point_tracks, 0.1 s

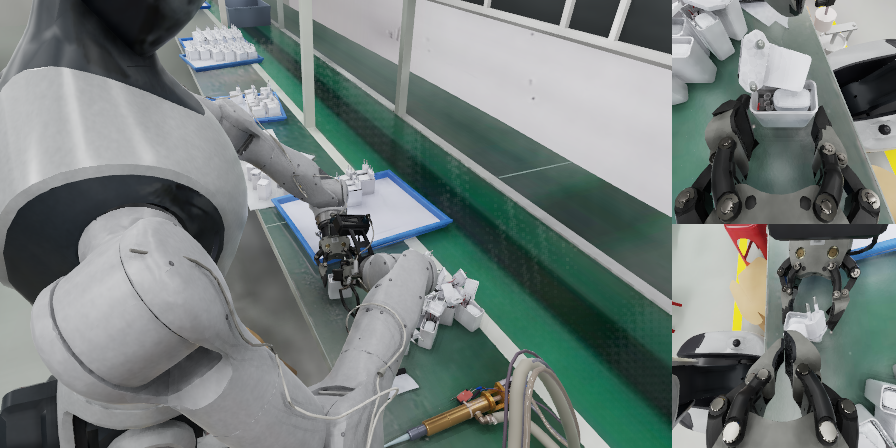R 9 108 984, -43 7 90, 90 -2 43, 0. L 8 138 1068, 13 88 -45, -99 8 -13, 58. Camera 768, 0 -82 -57
0: (367.4, 275.0, 0.876)
1: (336.1, 273.7, 0.980)
2: (344.3, 273.1, 0.988)
10: (332.9, 237.0, 1.122)
11: (323.1, 283.8, 1.063)
12: (355.5, 280.6, 1.073)

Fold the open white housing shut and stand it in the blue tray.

0: (363.4, 277.0, 0.891)
1: (332.7, 275.5, 0.995)
2: (340.8, 274.9, 1.003)
10: (332.9, 236.9, 1.122)
11: (326.8, 283.3, 1.064)
12: (352.1, 280.8, 1.072)
